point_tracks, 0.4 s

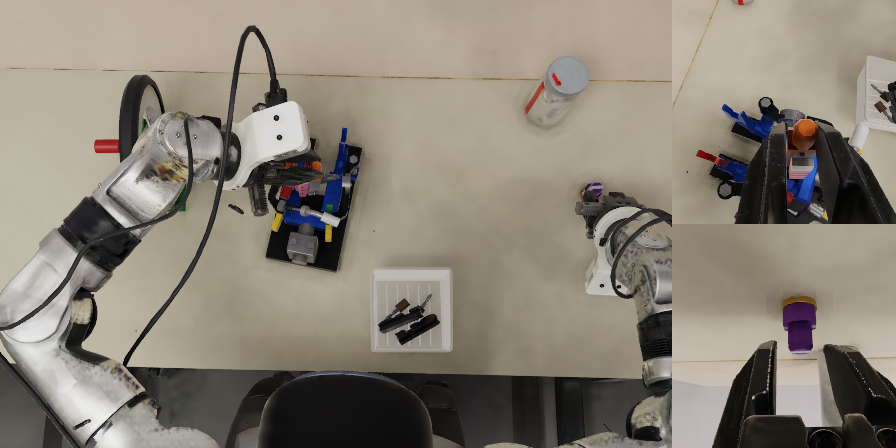R 332 -36 934, 4 -44 90, -100 -6 1, 27. L -24 -60 802, 74 5 67, 17 95 -25, 12. Camera 938, 0 -25 -97
0: (631.6, 239.3, 0.826)
1: (620.0, 196.2, 0.934)
2: (582.7, 193.9, 0.934)
10: (219.4, 155.8, 0.722)
11: (316.4, 181.9, 0.798)
12: (311.7, 154.2, 0.806)

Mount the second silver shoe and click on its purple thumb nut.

0: (630.4, 233.5, 0.837)
1: (617.9, 190.7, 0.944)
2: (580.4, 189.3, 0.945)
10: (223.0, 160.3, 0.734)
11: (316.8, 180.5, 0.812)
12: (314.0, 163.2, 0.817)
